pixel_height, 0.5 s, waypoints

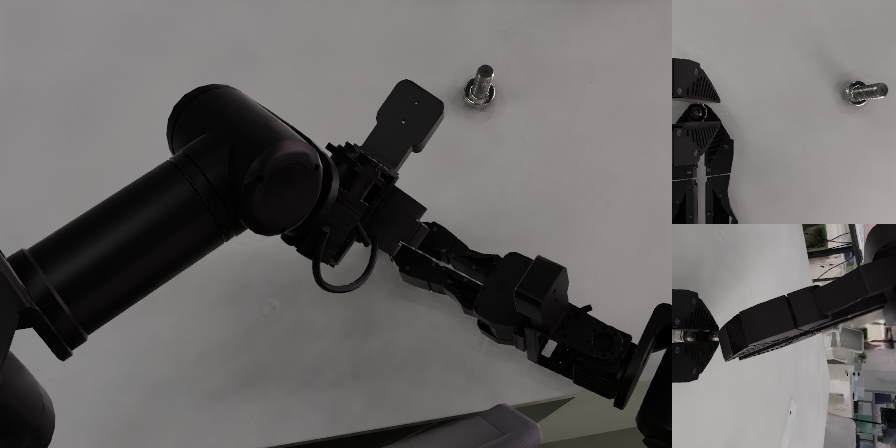R 68 999 333, -78 29 55, 57 0 82, 9. L 65 959 343, 21 95 25, 79 -1 -61, 18. Camera 1033, 0 94 33, 100 0 0

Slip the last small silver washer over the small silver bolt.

R398240034500500500491 L397220072496500504489
